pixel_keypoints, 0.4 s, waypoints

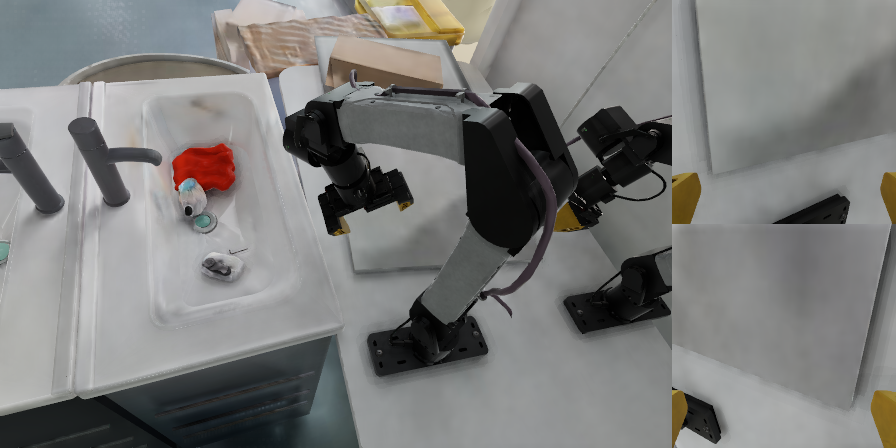R 394 -11 780, -58 52 62, 80 27 53, 94. L 64 -15 709, 34 46 82, 91 -38 -16, 94. Camera 663, 11 -58 -81

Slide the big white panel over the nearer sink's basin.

R762438500684479498717504502 L510441529562485519500513525
